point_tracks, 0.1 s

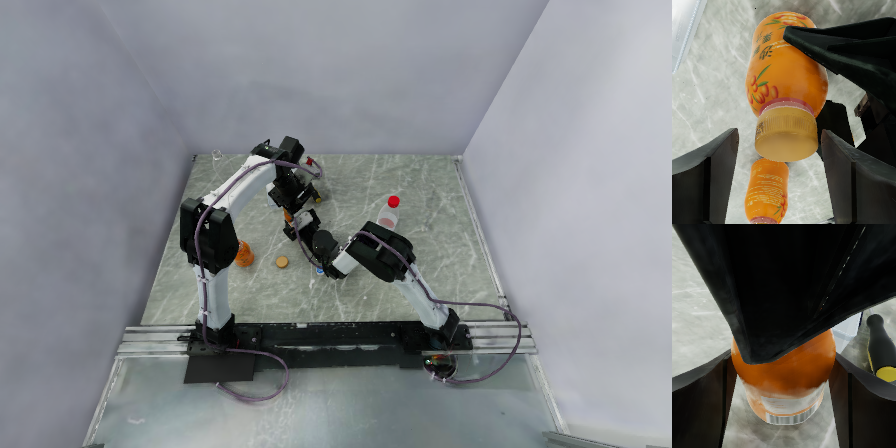R -141 -27 936, -59 -73 35, 80 -59 11, 62. L -157 -50 882, 10 35 93, 73 61 -30, 59. Camera 855, 2 -52 -85
0: (314.5, 242.4, 0.894)
1: (285.2, 223.2, 0.931)
2: (304.7, 209.2, 0.940)
10: (276.6, 191.7, 0.770)
11: (296.3, 215.9, 0.870)
12: (279.7, 201.5, 0.894)

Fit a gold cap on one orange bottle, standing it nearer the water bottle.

0: (314.1, 241.5, 0.889)
1: (286.6, 220.7, 0.926)
2: (302.3, 209.5, 0.934)
10: (274.0, 188.1, 0.751)
11: (294.3, 213.6, 0.850)
12: (277.8, 198.6, 0.875)
